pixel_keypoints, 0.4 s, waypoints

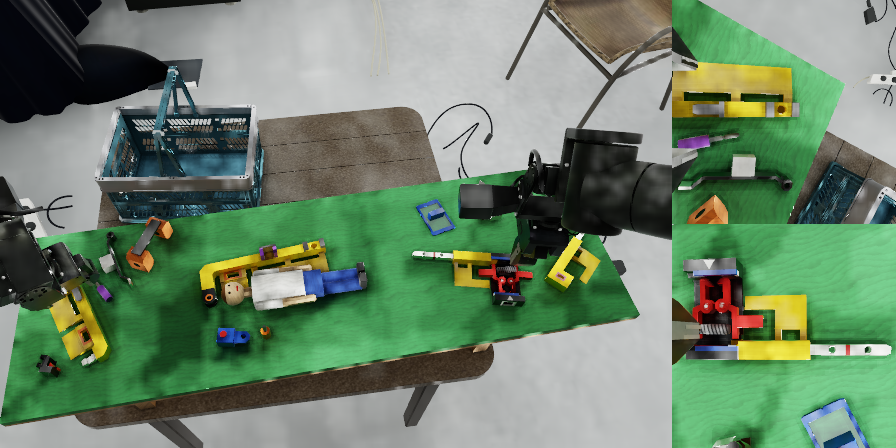R 300 56 851, -1 54 84, 8 -84 54, 0. L -408 97 795, -20 28 94, 82 -47 31, 58. Camera 937, 0 -55 -84

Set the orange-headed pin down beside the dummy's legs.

R700503526678569522677554522 L207573500259575501206616499
